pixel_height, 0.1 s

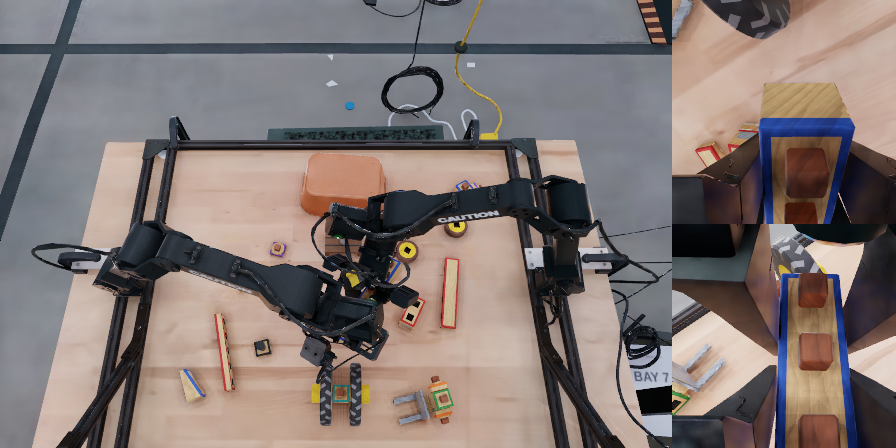R 32 873 201, -26 63 -73, -81 27 52, 31. L 16 878 175, 33 94 1, -81 28 52, 31. Camera 1021, -1 91 41, 100 1 0

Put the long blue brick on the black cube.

R359314148500500500539 L351329144500500500469
